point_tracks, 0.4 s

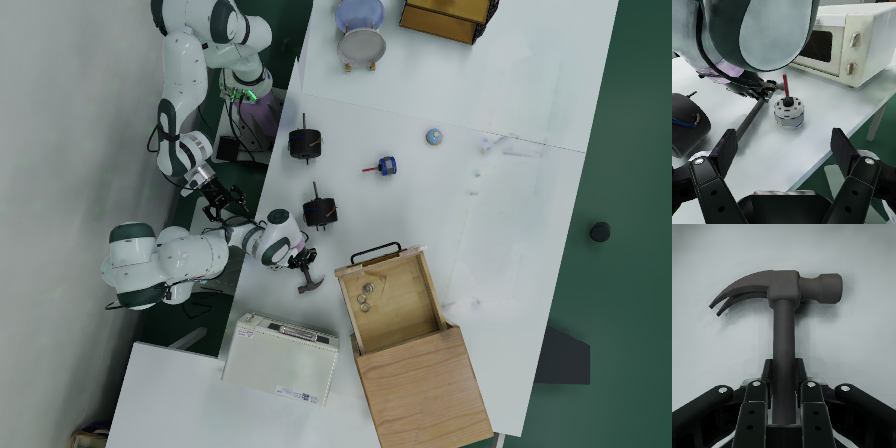R -121 165 1525, 18 56 81, -95 32 -1, 21. L -347 -16 1403, 59 77 22, -80 59 10, 87. Camera 1554, 0 -5 -100
0: (296.3, 251.5, 1.428)
1: (309.4, 265.3, 1.526)
2: (299.4, 268.8, 1.525)
10: (215.2, 192.7, 1.376)
11: (226.1, 228.5, 1.409)
12: (249.6, 210.6, 1.398)

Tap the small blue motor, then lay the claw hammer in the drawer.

0: (295.9, 251.9, 1.385)
1: (307.2, 267.6, 1.481)
2: (302.0, 269.4, 1.480)
10: (237.0, 173.5, 1.332)
11: (257.4, 206.4, 1.378)
12: (275.8, 181.6, 1.368)
